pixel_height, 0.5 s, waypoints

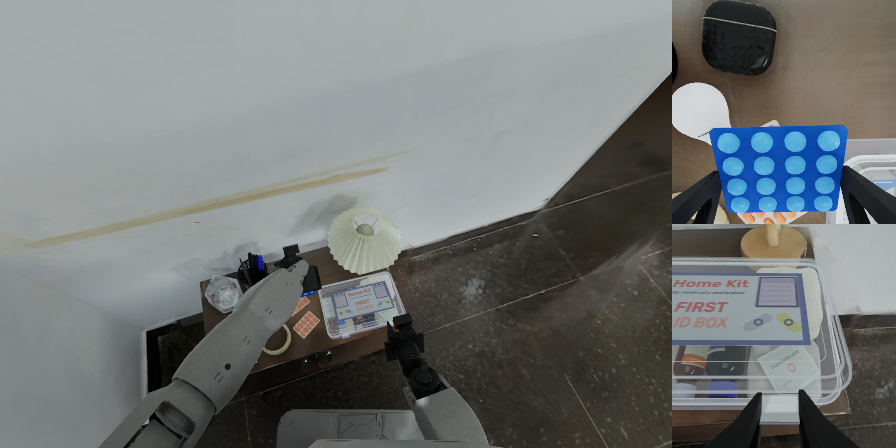R 150 945 230, -19 56 81, 97 -1 23, 22. L -114 931 338, -2 98 19, 97 -3 24, 73. Base. Camera 1020, -1 86 51, 100 1 0

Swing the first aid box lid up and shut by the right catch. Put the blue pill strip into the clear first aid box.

R395317115500500500495 L299301109521507502489 B500500501
